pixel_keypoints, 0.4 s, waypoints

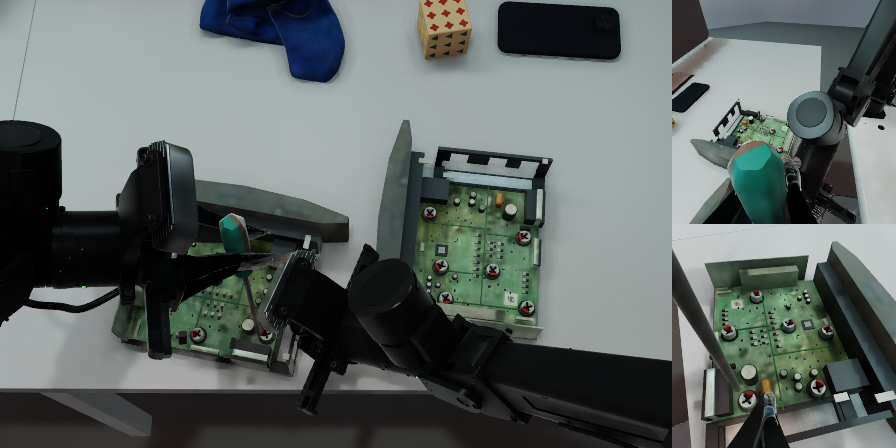R -53 94 809, -75 -9 65, 39 -86 33, 0. L -70 18 620, 94 -1 33, 15 90 -41, 19. Camera 847, -2 -38 -93

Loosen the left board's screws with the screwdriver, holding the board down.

R543672507451656511459630511 L262489519411567495416533482
